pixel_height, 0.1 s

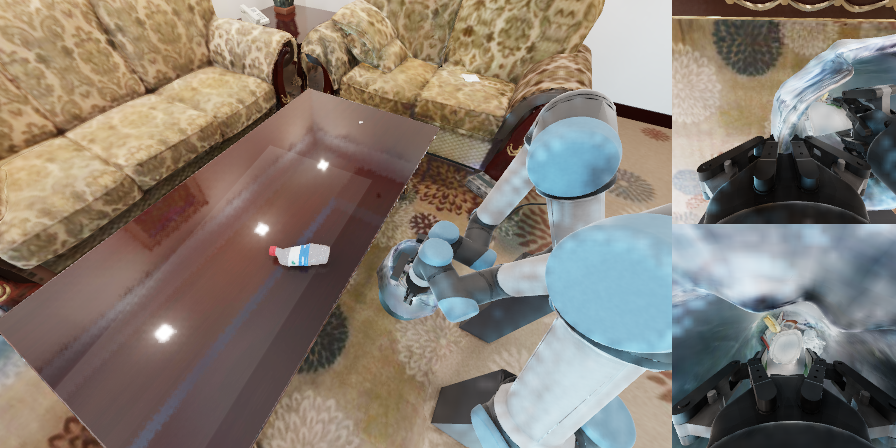R 310 912 447, -7 100 0, 95 7 -32, 59. L 255 844 338, -1 100 0, 51 0 86, 6. Camera 1297, 1 80 60, 100 -1 0

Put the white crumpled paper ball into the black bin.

R414274387499500500514 L409295452500500500494
